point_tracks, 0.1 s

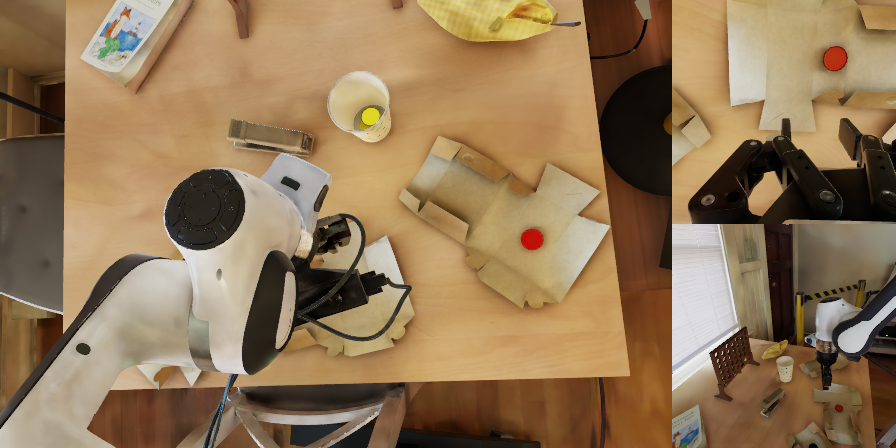R -30 39 777, 22 15 96, -93 34 16, 50. Camera 848, -24 -12 -96
0: (288.3, 241.6, 0.662)
1: (337.7, 243.7, 0.772)
2: (291.7, 260.3, 0.783)

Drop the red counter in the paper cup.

0: (279.8, 284.4, 0.669)
1: (330.8, 278.5, 0.778)
2: (285.8, 294.0, 0.791)
